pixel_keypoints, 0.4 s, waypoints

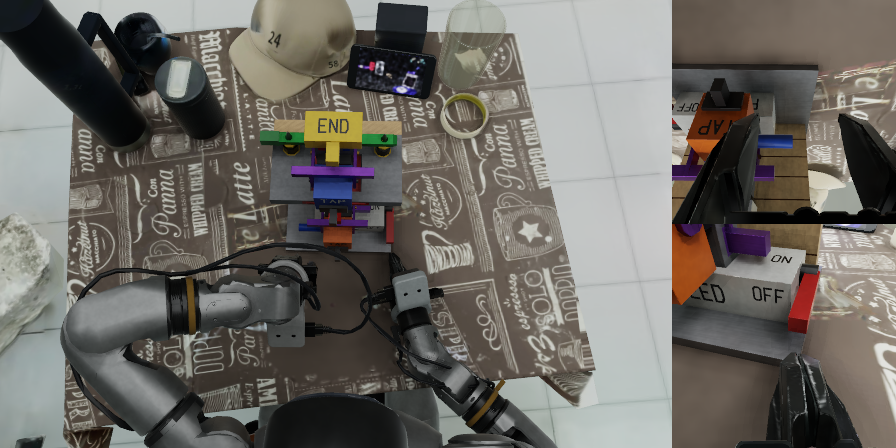R 95 59 861, -21 -78 59, 97 -23 4, 0. L -62 66 770, 5 -12 99, -100 -1 4, 44. Camera 873, -2 -27 -96

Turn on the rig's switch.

R578649500551555500563551500 L438601501428570501473572501
